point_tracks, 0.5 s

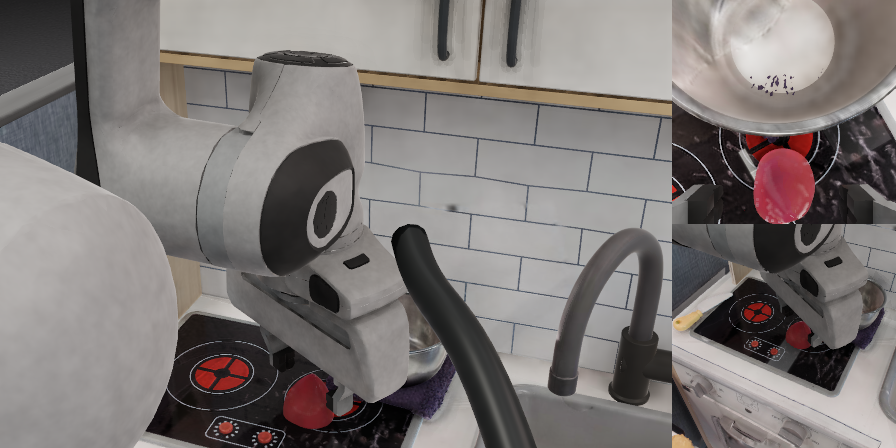R -23 134 728, 0 89 45, 65 34 -67, 65. Camera 490, 0 -89 -45
0: (308.2, 256.9, 0.674)
1: (280.2, 355.5, 0.757)
2: (341.6, 401.0, 0.700)

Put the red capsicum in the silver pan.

0: (309.0, 273.0, 0.681)
1: (281.5, 369.0, 0.764)
2: (342.1, 414.8, 0.707)
